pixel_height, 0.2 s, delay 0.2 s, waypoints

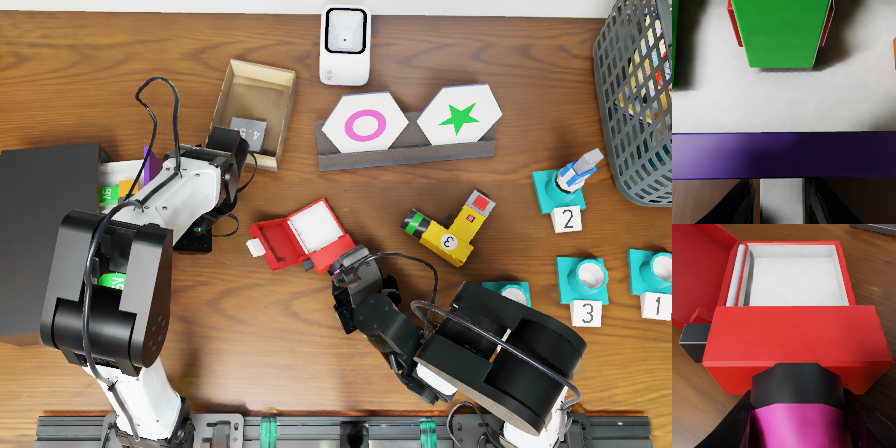R 28 886 228, -45 49 75, 86 -1 52, 37. L -246 859 279, -53 85 -2, -8 -2 100, 25. Camera 900, 2 94 33, 100 -2 0

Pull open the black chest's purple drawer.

R343271014500500500463 L206233041497502499475
